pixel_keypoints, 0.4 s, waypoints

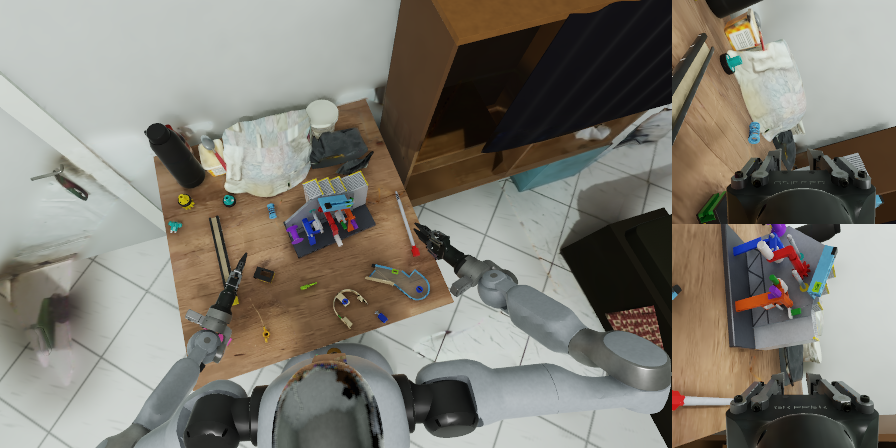R 254 13 1160, -63 -58 53, -3 -65 -76, 26. L -296 107 1191, 30 -87 39, 28 -31 -91, 32. Camera 1264, -1 -36 -93

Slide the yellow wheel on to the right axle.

R610541500579514503581497497 L358590524377538536368543530
